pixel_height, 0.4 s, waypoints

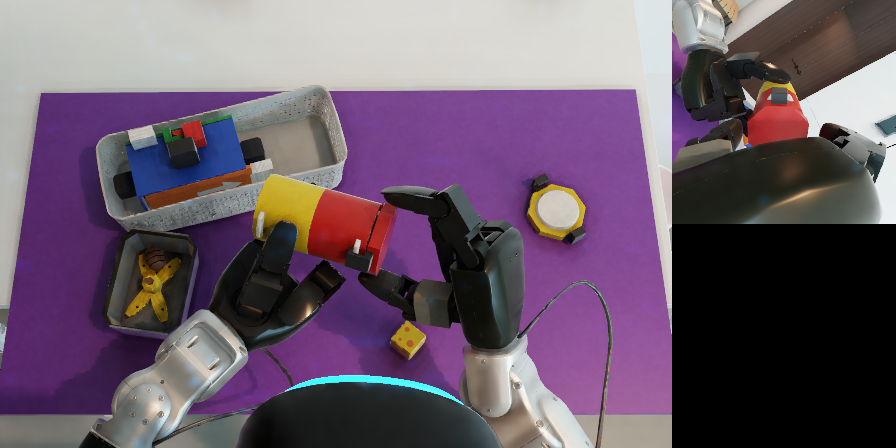R 27 649 248, -94 0 35, 17 -87 46, 72, tips -33 39 136, -36 123 128, -56 41 57. L -41 655 271, 45 -77 45, 32 61 73, 54, tips 7 52 133, 7 116 137, 44 42 57. Camera 855, -1 93 37, 100 1 0

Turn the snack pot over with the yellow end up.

R422248207500500500506t500500500i500499500 L264244200523510533456t500500500m500500500
